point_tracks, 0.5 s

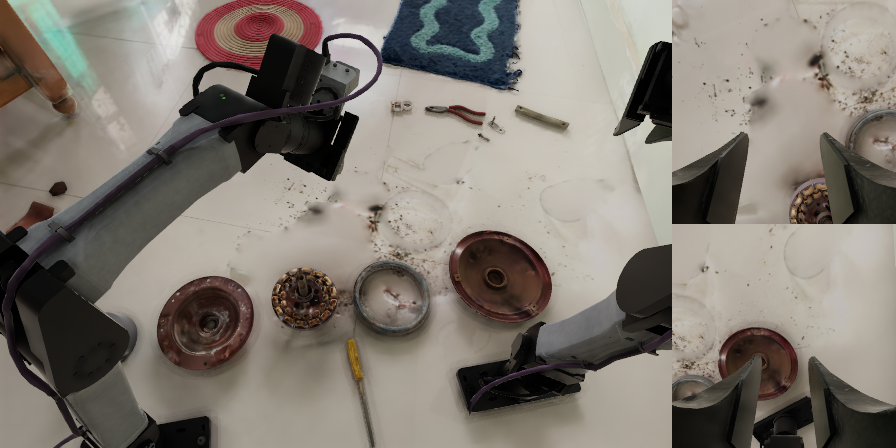R 436 -137 539, 21 0 98, 92 34 -20, 38. L -20 -111 626, 40 -14 90, 83 47 -30, 58. Camera 704, 0 -53 -85
0: (698.3, 102.7, 0.422)
1: (615.8, 123.6, 0.545)
2: (659.5, 135.0, 0.534)
10: (286.9, 156.3, 0.518)
11: (343.5, 168.0, 0.615)
12: (305.5, 148.5, 0.638)

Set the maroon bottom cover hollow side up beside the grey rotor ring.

0: (698.2, 102.8, 0.422)
1: (615.4, 123.7, 0.545)
2: (659.7, 135.2, 0.533)
10: (284.6, 156.4, 0.510)
11: (342.8, 168.0, 0.607)
12: (304.3, 148.2, 0.630)
